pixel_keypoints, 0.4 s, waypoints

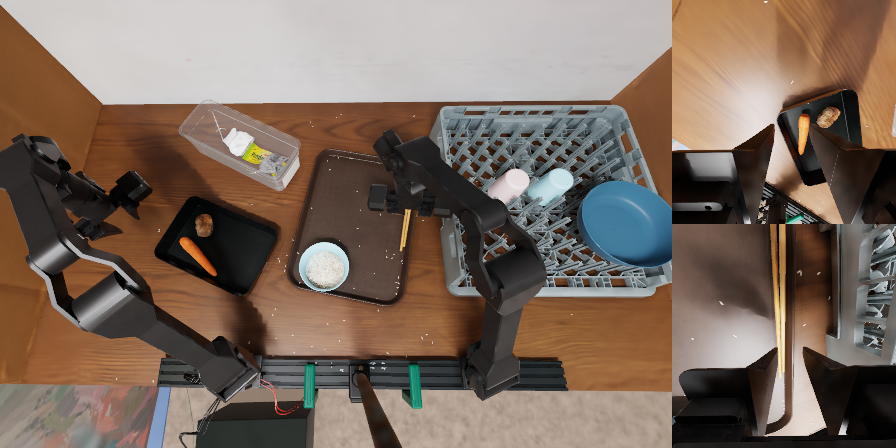R 185 -27 782, 24 36 90, 95 11 -29, 29. L -457 -2 693, 2 34 94, 69 -68 24, 39. Camera 798, -2 -35 -94

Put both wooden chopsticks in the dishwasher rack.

R570464559558491552580494553 L251465500305483501280515499
